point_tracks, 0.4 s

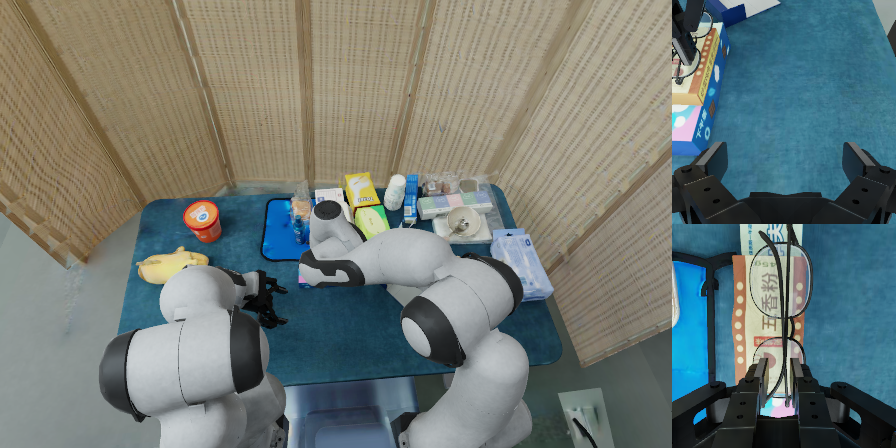R -40 142 1234, -6 54 84, 9 84 -54, 17. L -152 245 1156, 69 35 64, 8 84 -54, 85. Camera 1225, 3 -54 -84
0: (324.7, 250.3, 1.133)
1: (323.0, 263.5, 1.244)
2: (323.8, 273.8, 1.224)
10: (251.5, 297.3, 1.079)
11: (285.0, 323.6, 1.128)
12: (284.6, 290.0, 1.184)

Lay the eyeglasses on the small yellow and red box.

0: (319.9, 247.7, 1.135)
1: (320.1, 263.3, 1.242)
2: (320.5, 268.9, 1.231)
10: (251.5, 297.3, 1.079)
11: (284.9, 323.7, 1.128)
12: (284.6, 290.0, 1.184)
